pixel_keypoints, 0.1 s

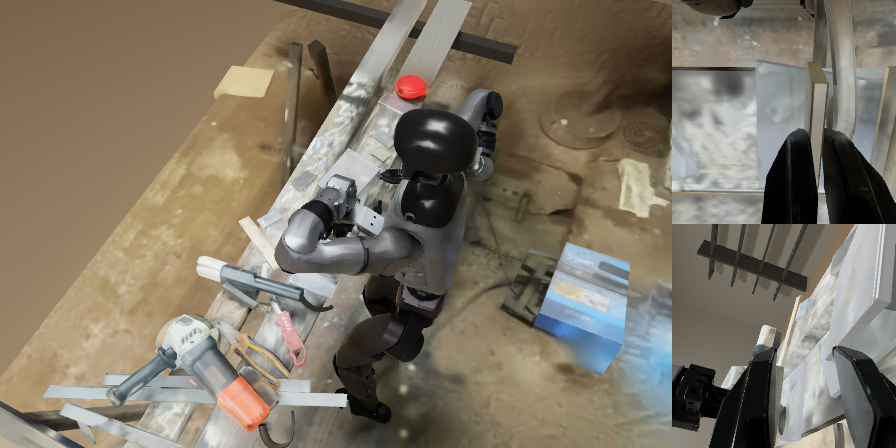R 115 -112 1333, -100 5 1, 2 23 97, 26. L 12 29 1257, 1 57 82, -40 75 -52, 6. Camera 1101, 0 -56 -83

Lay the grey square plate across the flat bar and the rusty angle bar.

R603428498552426510552435504 L505471500504524501507515499
